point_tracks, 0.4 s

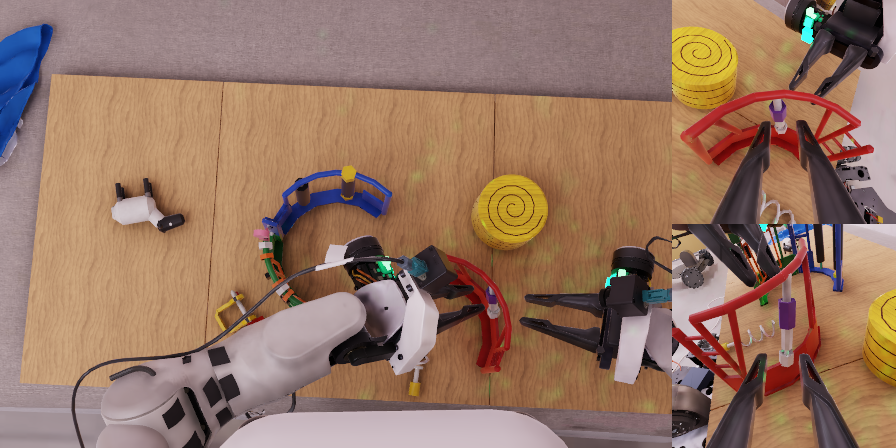R 201 86 963, -96 -16 23, 25 -87 42, 22. L 130 74 932, 85 -11 52, 39 80 -46, 19. Camera 1058, 0 -18 -98
0: (657.3, 331.5, 0.935)
1: (531.2, 328.0, 0.954)
2: (537.9, 290.3, 0.972)
10: (366.6, 320.2, 0.870)
11: (477.4, 316.6, 0.923)
12: (459.4, 283.4, 0.941)

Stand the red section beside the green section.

0: (657.2, 330.0, 0.928)
1: (530.0, 327.3, 0.949)
2: (537.1, 288.8, 0.967)
10: (360.3, 320.1, 0.867)
11: (471.7, 316.0, 0.920)
12: (453.7, 282.9, 0.938)
